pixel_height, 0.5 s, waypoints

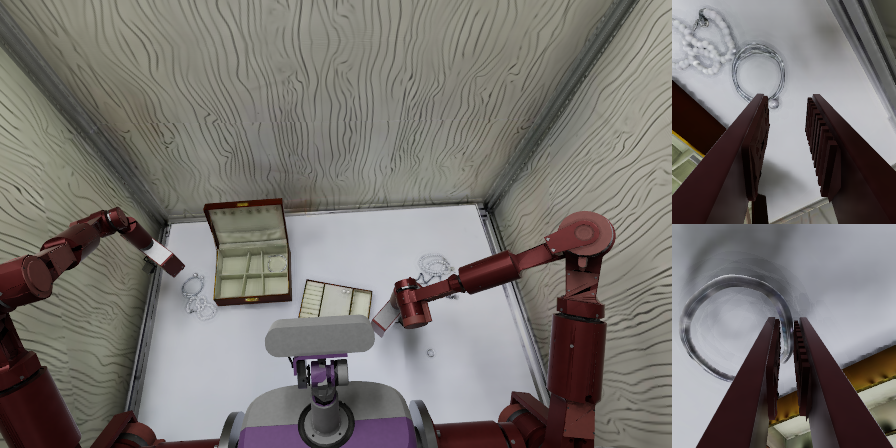R 156 1101 287, 1 100 1, -68 1 -73, 7. L -504 1020 420, 0 100 0, -82 0 57, 20. Camera 1142, -1 87 49, 100 1 0

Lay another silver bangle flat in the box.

R343292069511516510493 L171267122500500500499
